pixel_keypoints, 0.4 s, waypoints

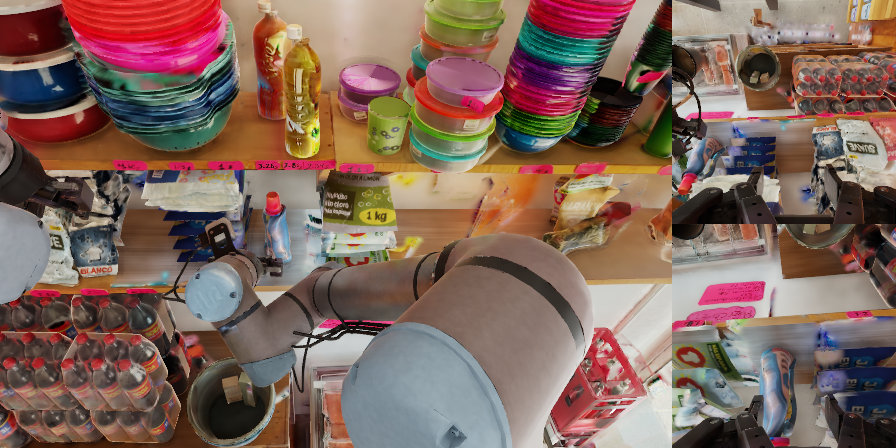R -171 74 895, 0 -7 100, -100 -7 -1, 60. L -405 -20 635, -8 32 95, -100 -3 -7, 59. Camera 863, 5 -71 -70

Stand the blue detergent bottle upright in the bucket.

R428472352456458373416457369 L226448563240483557295484557
